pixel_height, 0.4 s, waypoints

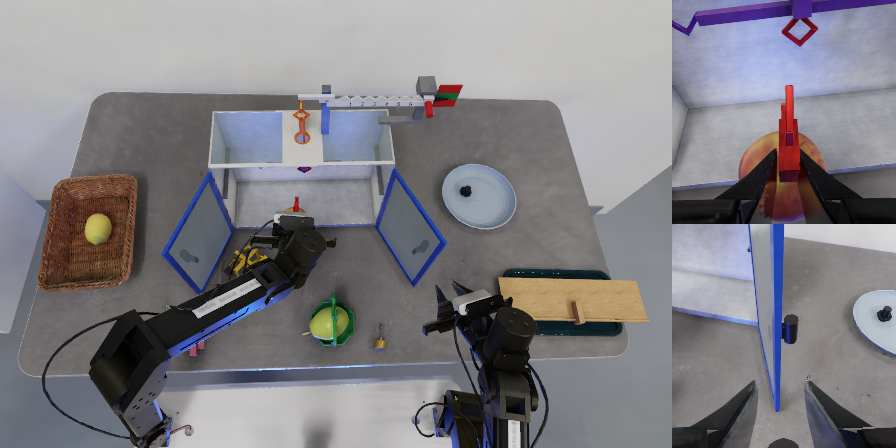R 257 801 235, -25 51 82, 96 0 29, 30. L -48 843 398, -1 51 86, 100 5 -2, 12. Camera 1002, 4 91 42, 100 -5 0

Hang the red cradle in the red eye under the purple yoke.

R447290201501501499501 L303206141500493498488
